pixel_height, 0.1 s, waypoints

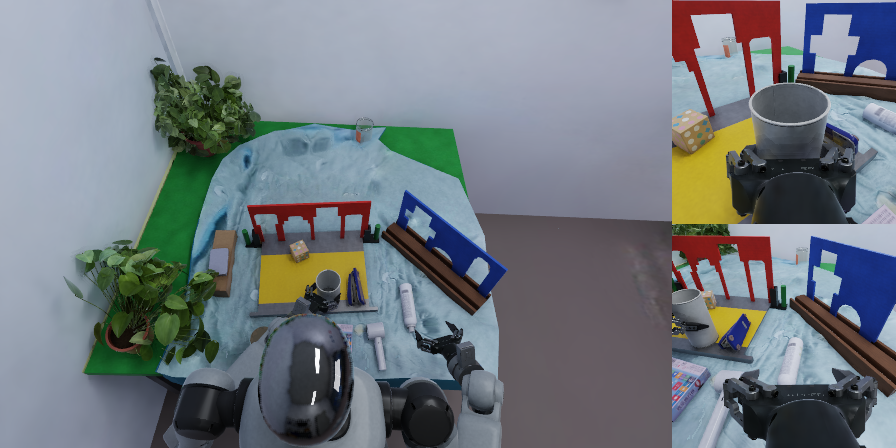R 306 1231 426, -21 59 78, 97 1 26, 102. L -10 1308 587, 45 49 74, 85 0 -52, 82. Camera 1397, 1 84 55, 100 -1 0

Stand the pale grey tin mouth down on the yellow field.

L330288092499500501459
